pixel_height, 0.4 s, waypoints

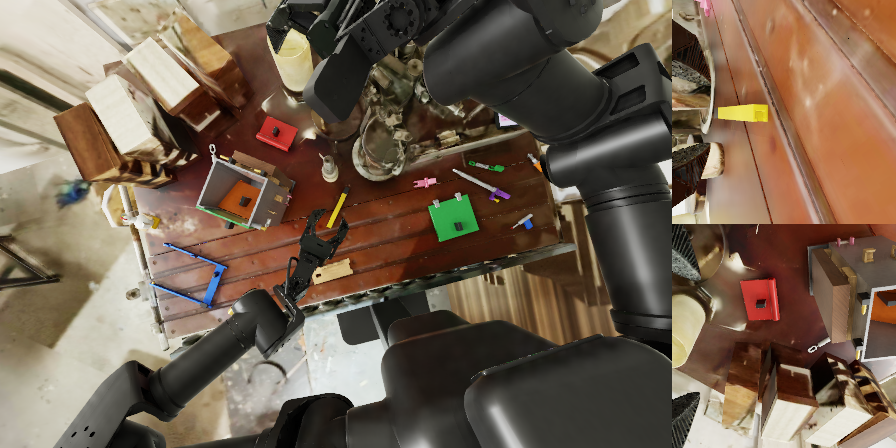R -73 392 262, -59 79 17, -69 -60 41, 95. L -12 655 34, 35 59 73, -90 0 43, 54. Camera 700, -1 100 0, 100 1 0

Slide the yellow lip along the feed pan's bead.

R298079308500500500500 L341202013498500501486
